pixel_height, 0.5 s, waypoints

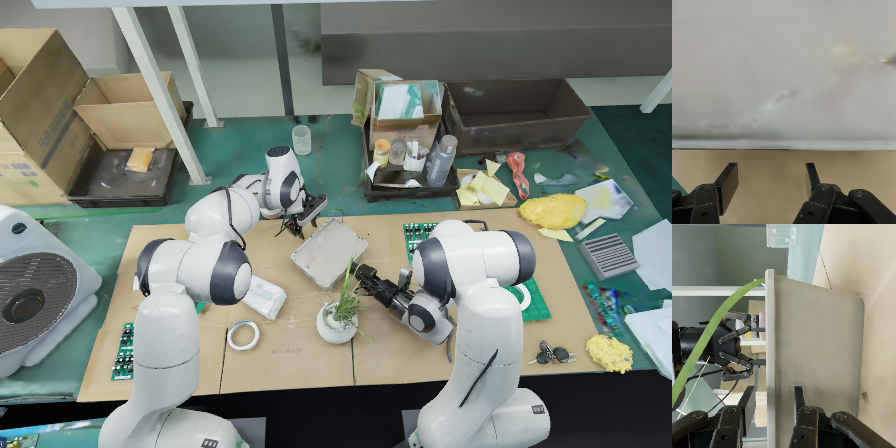R 59 1124 584, -74 9 66, 6 100 -6, 35. L -93 1117 725, 18 97 -14, -65 1 -76, 60. Camera 1210, 0 83 56, 100 0 0

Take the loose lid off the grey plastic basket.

R353269087500500500499 L306232091500502502501
